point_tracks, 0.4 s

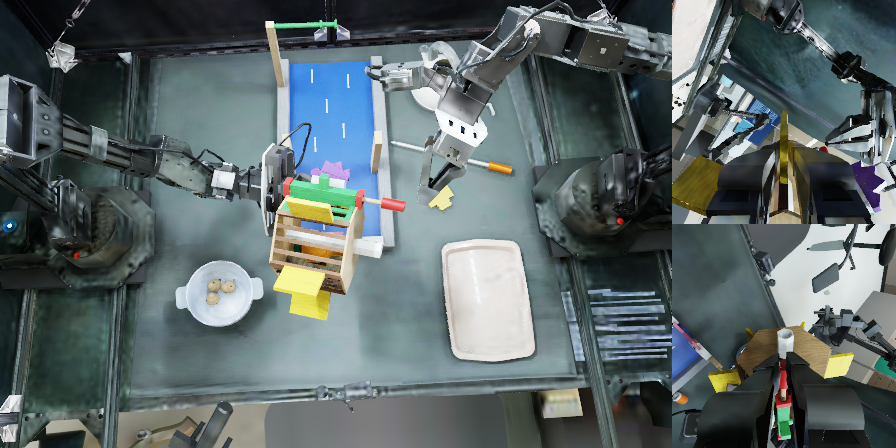R 113 -37 657, -41 78 48, -25 41 -88, 3. L -5 -26 786, 97 17 -18, 4 -81 -59, 6. Camera 970, -1 -32 -95
0: (476.0, 111.8, 0.600)
1: (425.6, 191.6, 0.667)
2: (423.9, 198.0, 0.648)
10: (258.4, 193.8, 0.807)
11: (333.1, 199.5, 0.778)
12: (332.5, 213.7, 0.794)

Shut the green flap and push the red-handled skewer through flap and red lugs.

0: (462.6, 126.9, 0.611)
1: (415.7, 204.8, 0.678)
2: (413.7, 211.1, 0.659)
10: (258.4, 193.8, 0.807)
11: (333.0, 201.1, 0.780)
12: (332.6, 212.0, 0.792)
